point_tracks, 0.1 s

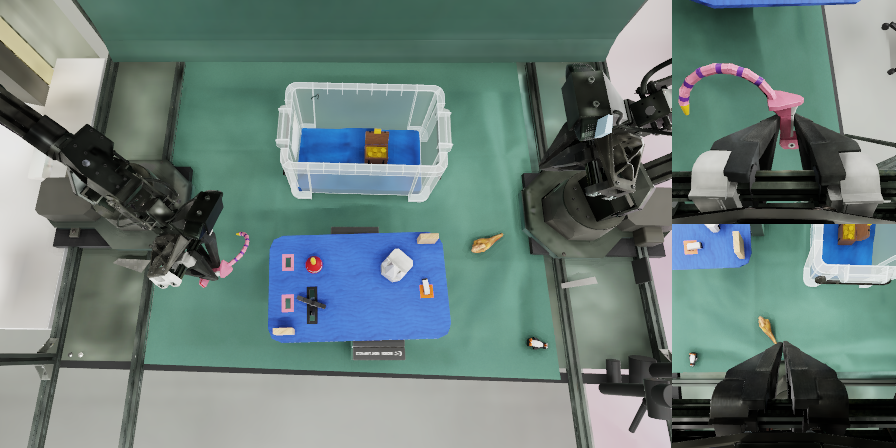R 310 -88 612, -41 27 87, 1 -95 30, 0. L -216 84 745, 48 64 60, -19 75 -63, 11. Camera 873, -1 -30 -95
0: (631.3, 125.2, 0.508)
1: (548.2, 170.2, 0.609)
2: (546.3, 157.8, 0.615)
10: (165.7, 228.7, 0.673)
11: (211.4, 278.1, 0.735)
12: (218.0, 264.0, 0.755)

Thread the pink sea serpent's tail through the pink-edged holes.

0: (631.6, 125.4, 0.508)
1: (548.4, 170.4, 0.609)
2: (546.5, 157.9, 0.615)
10: (166.0, 232.3, 0.647)
11: (218.9, 284.4, 0.692)
12: (223.8, 275.4, 0.707)
